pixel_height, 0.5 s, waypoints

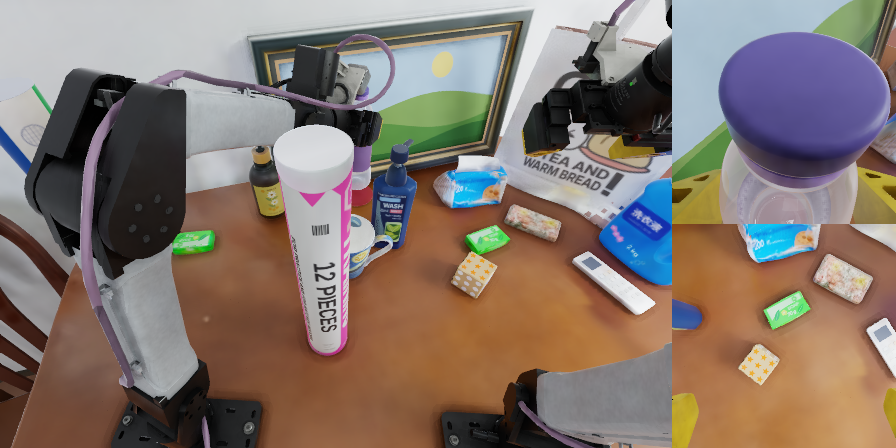R 305 242 350, 3 90 44, 100 0 -7, 94. L 38 335 586, 50 45 74, 85 -6 -53, 62. Camera 540, -1 73 68, 100 2 0

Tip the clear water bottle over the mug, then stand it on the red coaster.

R577149298 L357131187500500500459
